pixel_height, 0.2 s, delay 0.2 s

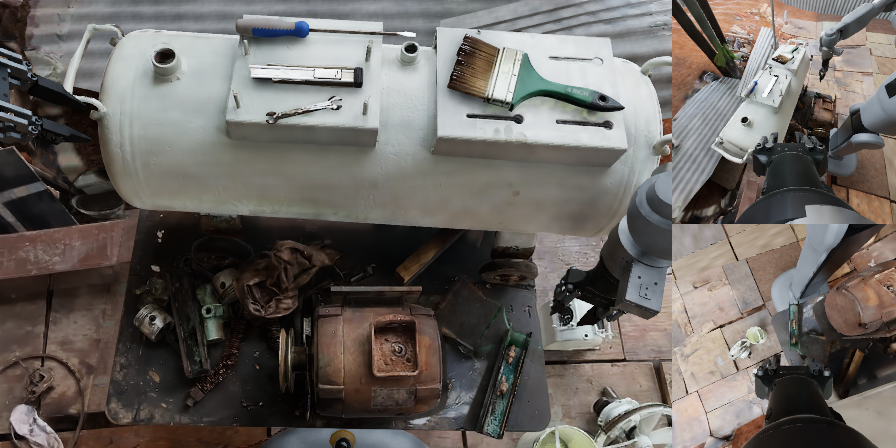R 357 843 192, -7 99 -16, -92 0 40, 40. L -279 512 333, 56 81 16, 28 0 -96, 42. Camera 1013, 0 92 38, 100 0 0

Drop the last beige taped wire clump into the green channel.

done
